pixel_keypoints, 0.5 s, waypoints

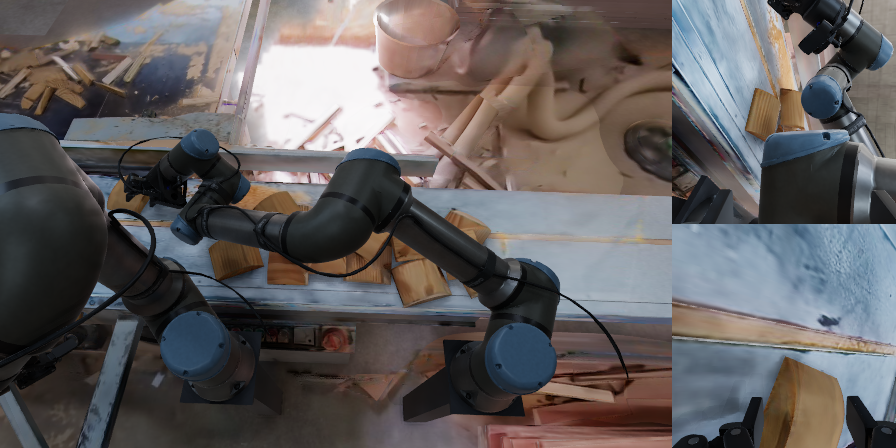R -538 -65 1069, -75 41 52, -63 -19 -75, 60. L -494 197 725, 59 -43 69, 25 -71 -66, 88. Camera 1037, 1 -50 -86

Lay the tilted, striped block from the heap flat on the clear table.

R334409327329451350299435359 L161723500
